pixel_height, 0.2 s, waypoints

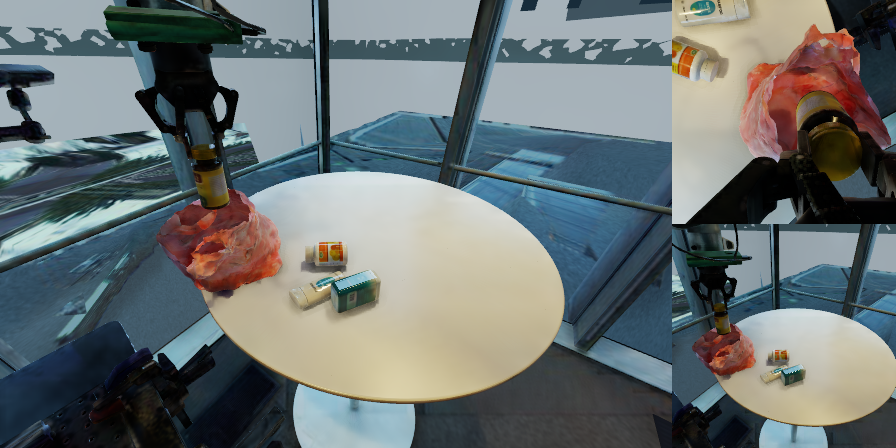R -220 131 439, -2 100 -1, -91 -2 -40, 39. Camera 418, 0 53 85, 100 0 0

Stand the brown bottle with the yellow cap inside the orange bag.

R191142301501502498461
